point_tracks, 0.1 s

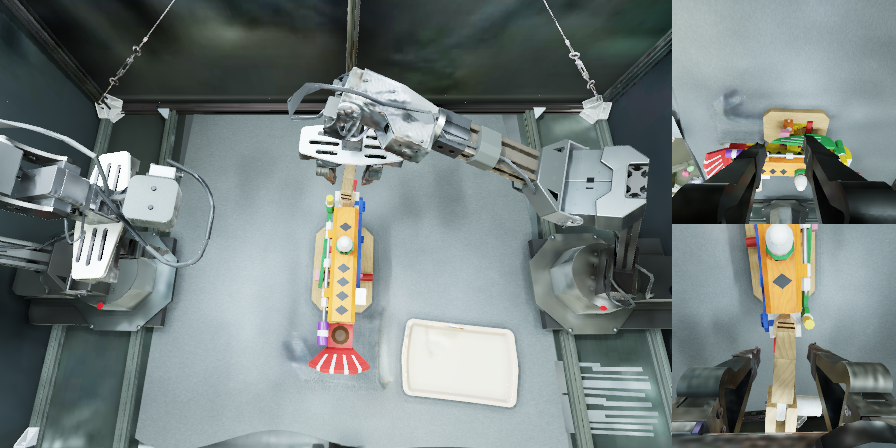R 22 -74 656, 1 32 95, -99 -11 4, 42. L -240 21 536, 31 32 90, 2 -94 33, 25. Camera 828, 0 -32 -95
0: (351.1, 142.5, 0.542)
1: (367.2, 181.4, 0.655)
2: (330.6, 177.7, 0.657)
10: (82.5, 208.2, 0.429)
11: (163.3, 223.5, 0.544)
12: (157.9, 255.2, 0.529)

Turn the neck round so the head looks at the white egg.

0: (351.1, 142.3, 0.542)
1: (364.0, 181.0, 0.654)
2: (333.9, 177.9, 0.656)
10: (82.5, 208.1, 0.429)
11: (163.4, 223.0, 0.544)
12: (157.9, 255.4, 0.529)
